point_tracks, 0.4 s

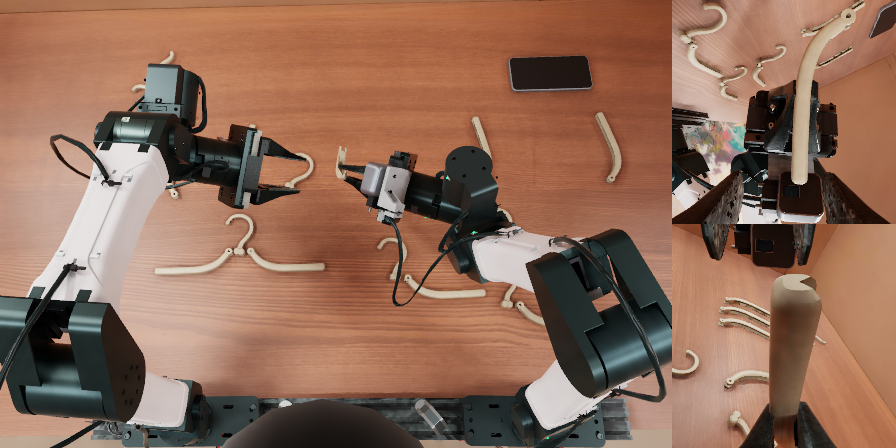R 16 -74 823, -92 -29 27, 25 -95 -18, 11. L -57 -65 767, 85 11 51, 20 -97 -12, 39. Camera 930, -3 -31 -95
0: (426.8, 196.1, 0.791)
1: (344.4, 183.4, 0.826)
2: (349.8, 162.8, 0.820)
10: (207.4, 161.1, 0.706)
11: (297.7, 154.0, 0.763)
12: (289.5, 197.0, 0.771)

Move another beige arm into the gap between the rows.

0: (442.4, 207.5, 0.763)
1: (361.8, 190.0, 0.814)
2: (365.8, 176.5, 0.811)
10: (192.6, 145.6, 0.703)
11: (282.2, 138.9, 0.766)
12: (269.0, 178.8, 0.786)
